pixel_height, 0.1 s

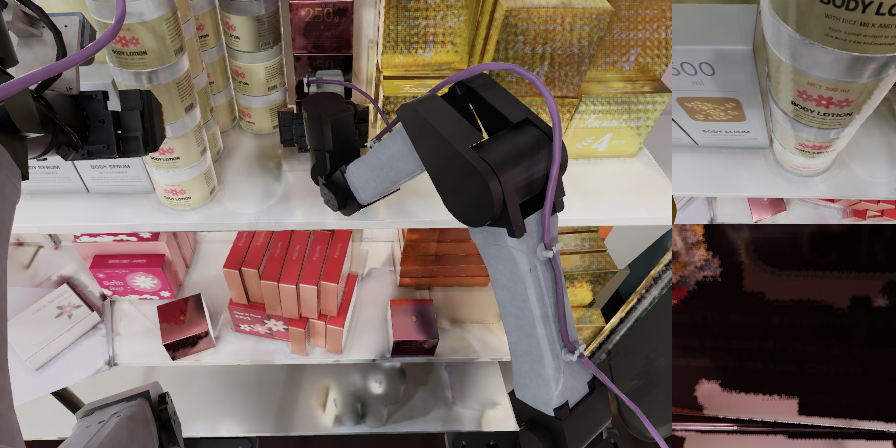R -23 462 681, -8 13 99, 100 -1 9, 93. L -254 299 420, -2 58 82, 100 -2 4, 93. Camera 498, 0 74 67, 100 0 0

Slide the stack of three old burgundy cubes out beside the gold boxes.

R322110038500500500477 L100123199
